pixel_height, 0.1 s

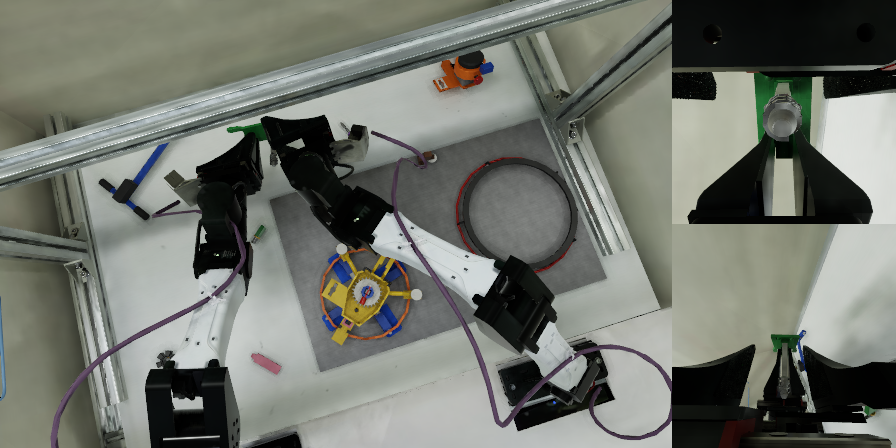R -104 778 312, -36 32 88, 20 94 -27, 75. L -159 798 305, -10 30 95, 19 94 -28, 15. Camera 956, 0 98 19, 100 0 0

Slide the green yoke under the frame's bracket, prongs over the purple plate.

R277130166500501499501 L249143159500500500485
